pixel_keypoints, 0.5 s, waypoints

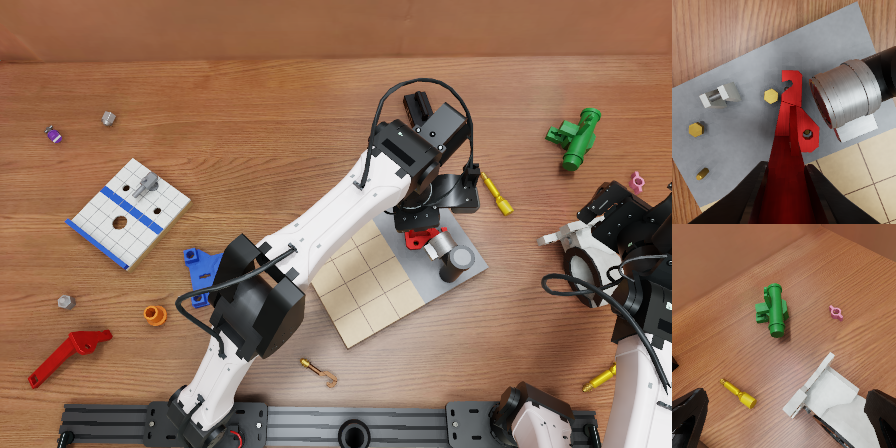R 417 -22 680, 34 -48 81, 83 56 -1, 94. L 138 -14 802, 26 32 91, 7 93 -35, 22. Camera 888, 0 -36 -93

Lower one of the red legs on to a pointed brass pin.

R809545501760444501826512502 L573450512583498514581482505
